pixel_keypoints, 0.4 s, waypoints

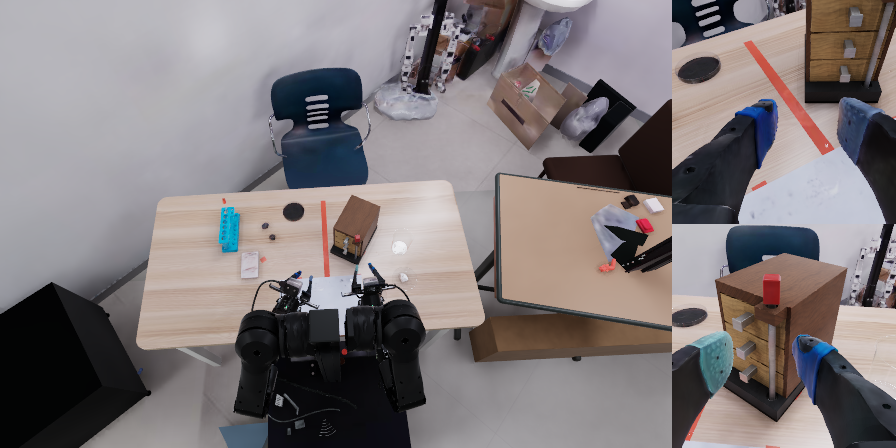R 87 131 1222, -16 -87 47, 99 -15 6, 33. L -96 162 1234, 39 -70 59, 91 39 -14, 31. Camera 1346, -1 -46 -89

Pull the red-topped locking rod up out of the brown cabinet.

R532613506518559504532557504 L456615510480573504469565504
